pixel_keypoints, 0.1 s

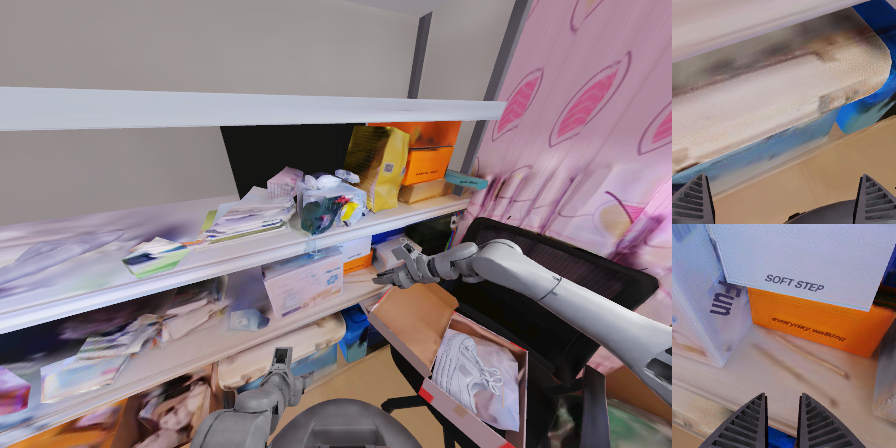R 164 212 737, -50 36 79, 70 -36 61, 26. L -140 495 618, 1 47 88, 100 1 -1, 119. Base. Camera 891, 0 -86 -50

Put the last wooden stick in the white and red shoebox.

R556571555530583540538572550 L449740500479725500437724500 B500500500
